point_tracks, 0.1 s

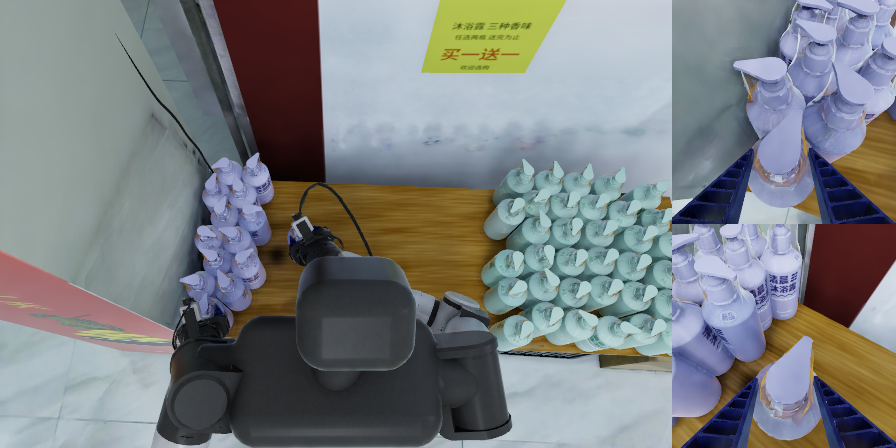R -99 23 1361, -46 -41 79, 82 -54 19, 53. L -342 222 1287, -21 -51 83, 96 -25 9, 53. Camera 1474, 0 -34 -94
0: (318.7, 251.9, 1.266)
1: (289.0, 239.6, 1.354)
2: (311.1, 225.1, 1.368)
10: (204.6, 341.6, 1.187)
11: (218.9, 305.4, 1.290)
12: (191.2, 312.8, 1.283)

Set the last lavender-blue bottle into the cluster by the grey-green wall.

0: (323.7, 257.4, 1.243)
1: (293.4, 244.6, 1.331)
2: (315.9, 229.8, 1.345)
10: (204.5, 349.7, 1.163)
11: (219.3, 312.3, 1.267)
12: (190.9, 319.9, 1.260)
